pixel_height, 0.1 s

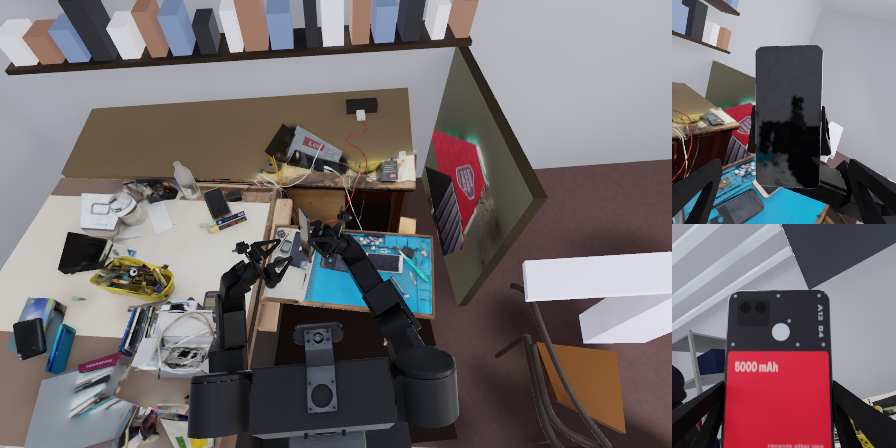R -107 885 567, -76 -64 -12, -42 34 84, 76. L -176 905 523, 82 -15 55, 48 -34 -81, 96. Camera 1218, -2 83 56, 100 2 0

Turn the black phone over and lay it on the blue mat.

R313238307508502480487 L277251317501489501501
